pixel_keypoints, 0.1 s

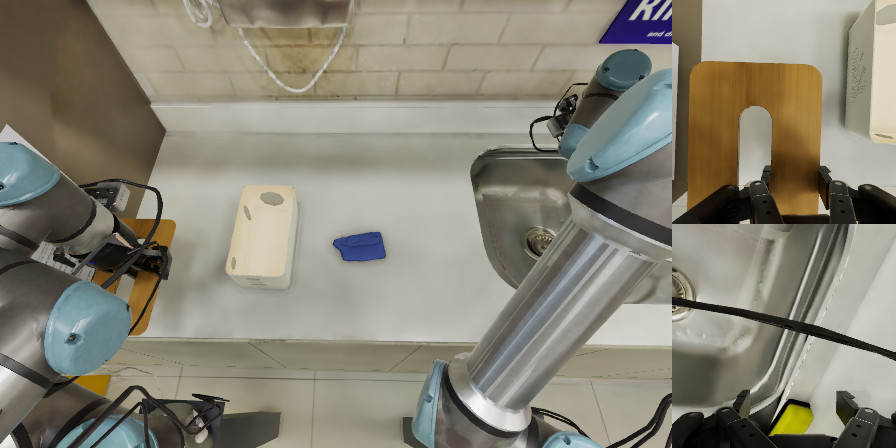R 613 -226 894, 33 15 93, -31 -91 26, 85. L -340 90 628, 3 47 88, 100 -1 -3, 47. Camera 755, -2 -47 -88

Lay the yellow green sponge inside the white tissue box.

R745344513739390516726350505 L276533500323573501309573499
